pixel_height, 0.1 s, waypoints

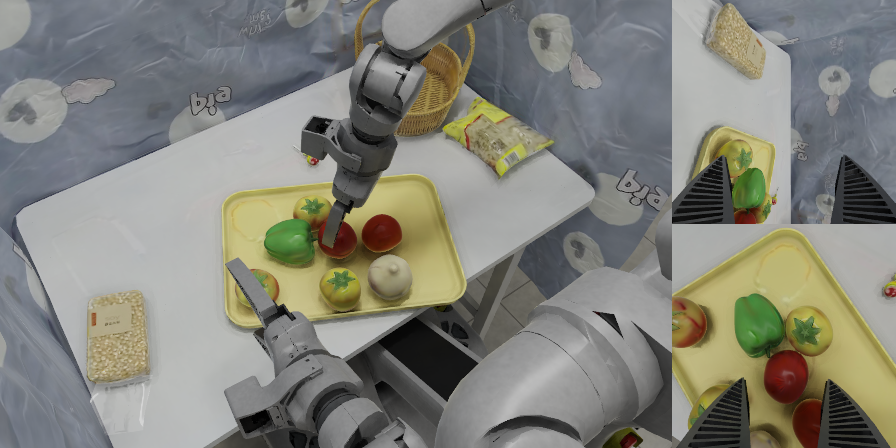R 11 814 623, -16 98 7, 43 0 90, 86. L -120 721 410, -50 38 78, -21 -93 31, 119. Camera 906, 0 80 60, 100 0 0

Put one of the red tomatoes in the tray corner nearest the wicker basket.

R341226077500499500499
